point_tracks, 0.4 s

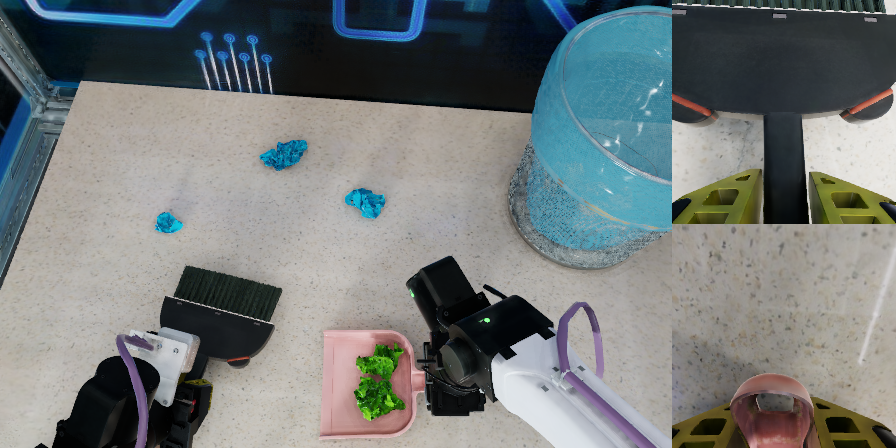R 134 206 702, -5 43 90, 0 90 -43, 24. L -183 202 676, 25 -13 96, 95 20 -22, 22. Camera 759, 1 -44 -90
0: (462.7, 364.2, 0.593)
1: (437.6, 364.8, 0.711)
2: (440.4, 400.1, 0.692)
10: (130.9, 434.2, 0.561)
11: (205.0, 390.1, 0.671)
12: (175.4, 381.2, 0.680)

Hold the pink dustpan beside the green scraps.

0: (463.1, 364.8, 0.597)
1: (437.4, 367.0, 0.714)
2: (440.0, 398.7, 0.697)
10: (146.4, 433.8, 0.600)
11: (212.5, 390.9, 0.710)
12: (187.8, 383.4, 0.719)
